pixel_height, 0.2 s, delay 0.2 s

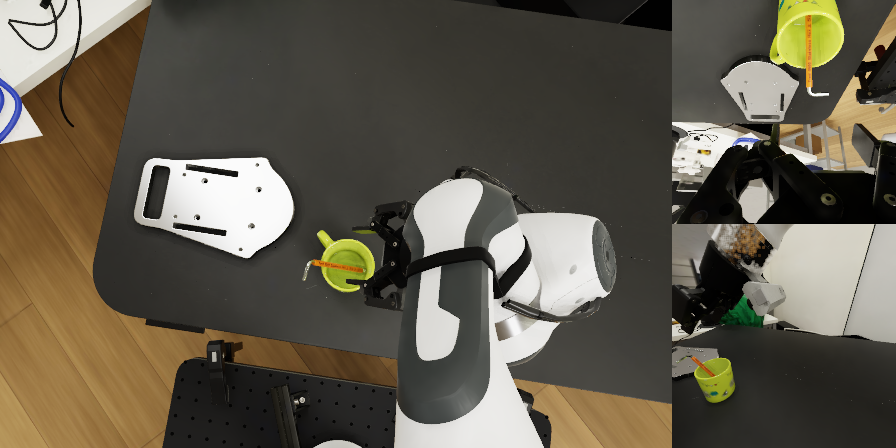R 31 772 79, -65 75 8, -13 0 -99, 71. Camera 998, 0 99 16, 100 0 0

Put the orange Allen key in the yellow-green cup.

R355258228500500499499
